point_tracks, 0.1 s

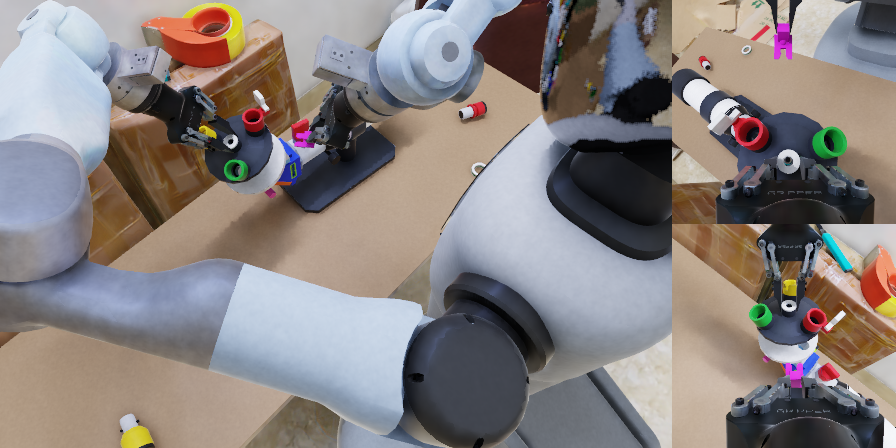R -38 -134 817, -43 13 89, 17 -96 22, 13. L -175 -136 894, 53 28 80, -18 96 -22, 26. Camera 1415, 0 -51 -86
0: (346.5, 110.9, 0.710)
1: (309.0, 145.9, 0.814)
2: (313.0, 125.8, 0.821)
10: (175.6, 109.7, 0.798)
11: (228.0, 155.2, 0.888)
12: (234.1, 129.7, 0.899)

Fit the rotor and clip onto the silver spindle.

0: (346.5, 110.8, 0.710)
1: (309.8, 141.9, 0.815)
2: (312.2, 129.7, 0.819)
10: (177.3, 111.5, 0.801)
11: (231.1, 149.5, 0.895)
12: (233.7, 138.5, 0.899)
